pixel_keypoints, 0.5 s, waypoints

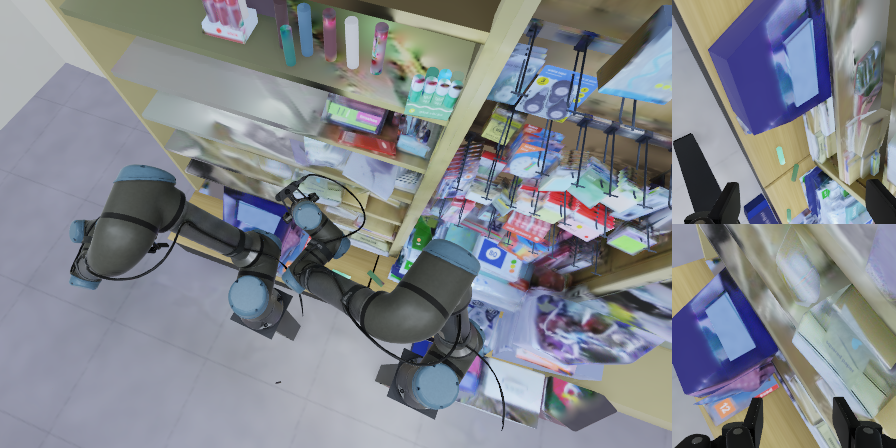R -133 -67 1282, -18 -17 97, 78 -62 4, 54. L -628 42 1371, 58 4 81, 45 -85 -27, 88. Camera 1875, 0 -37 -93

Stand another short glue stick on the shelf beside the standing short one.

R484525569474539562490516568 L305515500343496499333536501
